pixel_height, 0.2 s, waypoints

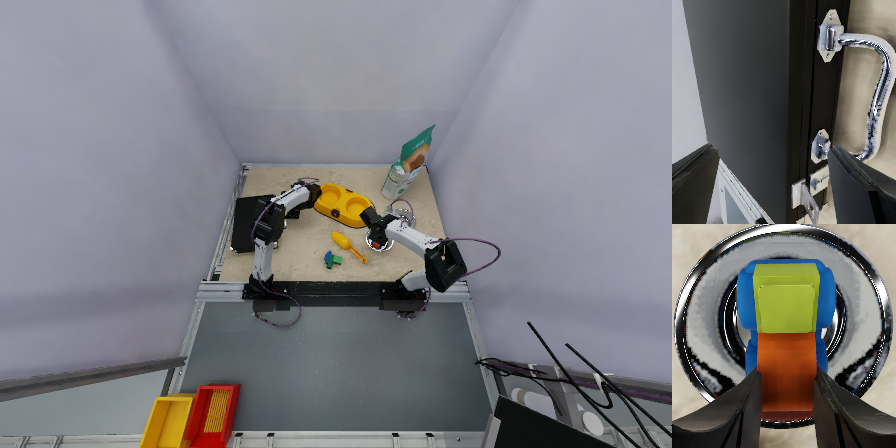R 208 895 405, 29 87 39, 84 -4 -54, 29. L -270 861 527, -79 56 23, 59 80 8, 67. Camera 959, 0 88 48, 100 0 0

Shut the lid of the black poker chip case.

R378238068503499503471 L275209149503500470499
